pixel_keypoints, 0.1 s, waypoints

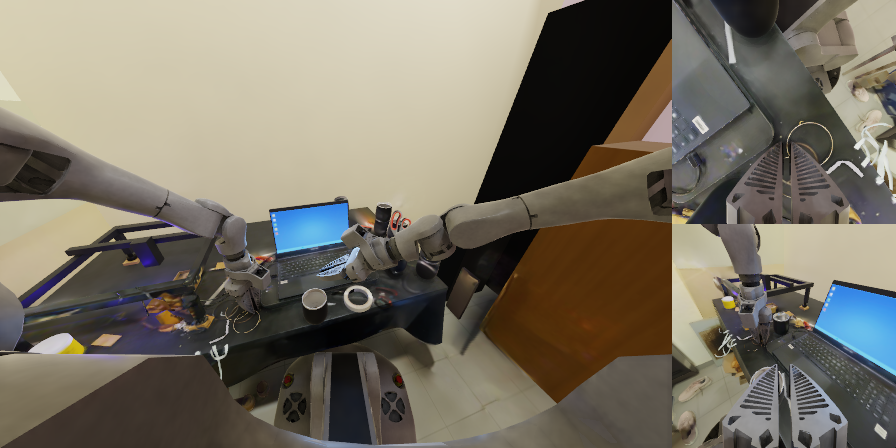R -40 155 607, -74 38 56, 35 -48 80, 18. L -290 296 681, -1 86 51, -35 48 -81, 11. Base. Camera 613, 0 -86 -51

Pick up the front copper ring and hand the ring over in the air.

R515559499483583492489568505 L410591498415634492422619504
